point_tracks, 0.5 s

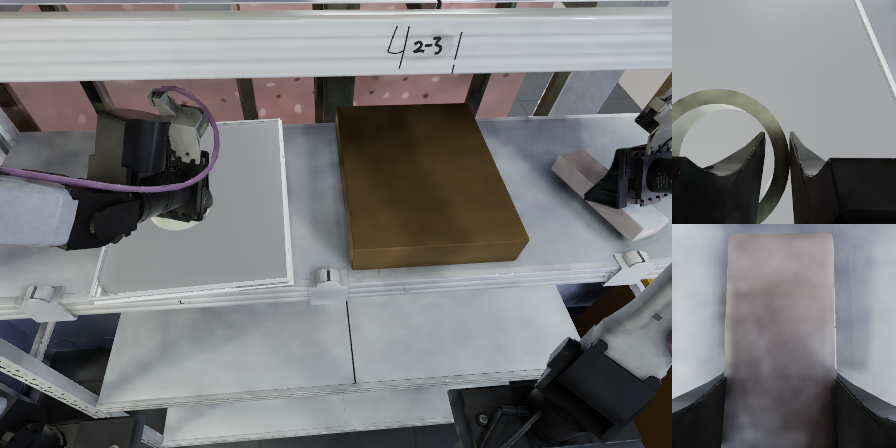R 497 -63 748, -37 -19 91, 92 -21 34, 62. L -214 -43 647, 17 -27 95, 97 20 -12, 18. Camera 568, 3 -61 -79
0: (677.0, 198.7, 0.639)
1: (587.6, 194.2, 0.735)
2: (618.4, 186.3, 0.762)
10: (158.6, 216.2, 0.533)
11: (213.7, 199.6, 0.644)
12: (191.6, 195.1, 0.649)

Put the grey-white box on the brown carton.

0: (691.2, 186.3, 0.622)
1: (606.8, 179.4, 0.725)
2: (623.0, 174.5, 0.737)
10: (158.8, 216.1, 0.533)
11: (208.4, 198.6, 0.646)
12: (196.8, 196.2, 0.648)
